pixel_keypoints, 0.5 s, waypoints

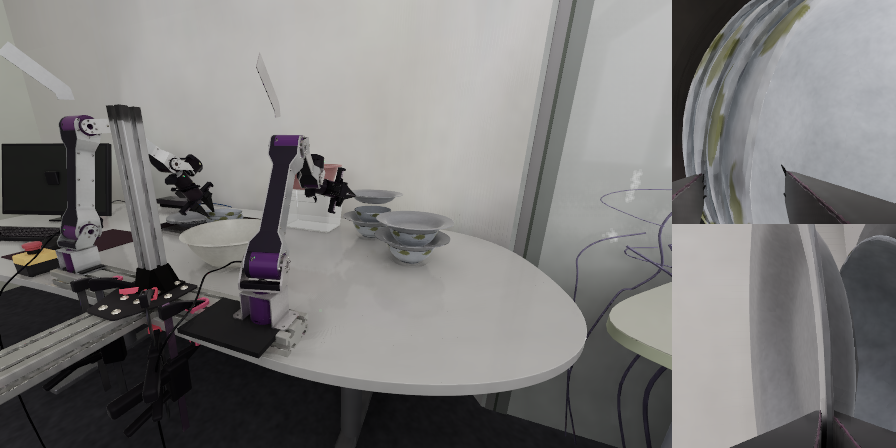R 64 -108 1033, 77 14 63, -23 97 7, 3. L -509 -47 1099, 27 66 71, 39 -74 55, 28. Camera 348, 0 -96 -27

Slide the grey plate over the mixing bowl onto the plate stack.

R484438432509440444509445444 L340432449369457456359474453
